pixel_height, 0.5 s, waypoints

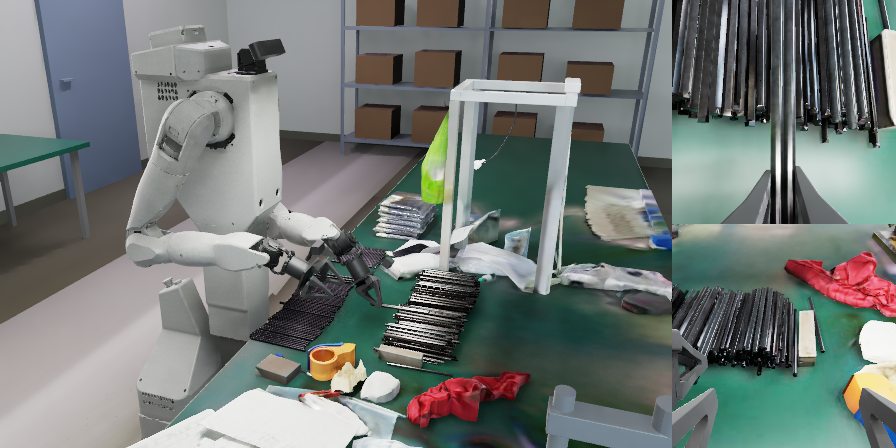R -2 736 1496, 88 36 -32, -35 2 -94, 89. L 125 823 1574, 51 75 -43, -35 -28 -90, 14. Camera 903, 0 34 94, 100 0 0

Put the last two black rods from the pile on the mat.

L358277098501498501486
